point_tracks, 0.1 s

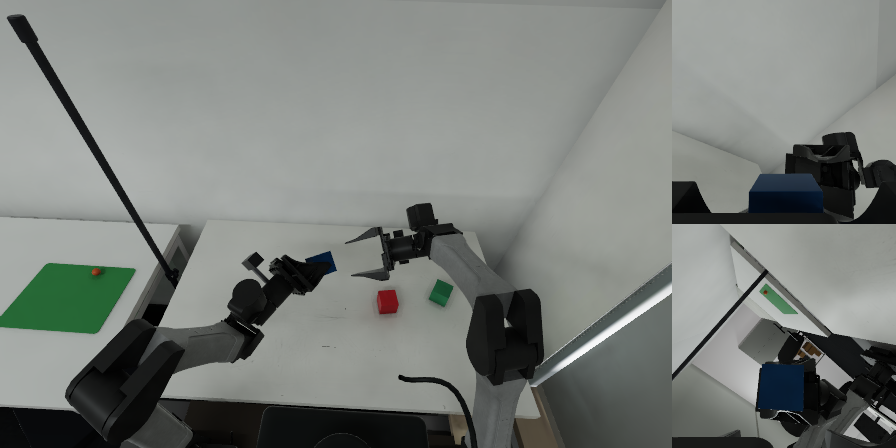R 41 82 750, -95 20 23, 19 98 -5, 74. L -33 106 768, 62 -66 43, 41 -19 -89, 45. Camera 853, 2 -69 -72
0: (403.9, 249.4, 0.722)
1: (349.4, 239.0, 0.753)
2: (357.0, 278.1, 0.747)
10: (288.9, 305.6, 0.717)
11: (327.8, 266.6, 0.739)
12: (317.7, 268.4, 0.798)

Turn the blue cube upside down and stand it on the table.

0: (403.1, 251.2, 0.722)
1: (348.4, 241.1, 0.752)
2: (356.1, 280.3, 0.744)
10: (289.5, 308.4, 0.714)
11: (324.7, 268.8, 0.750)
12: (321.8, 269.1, 0.768)
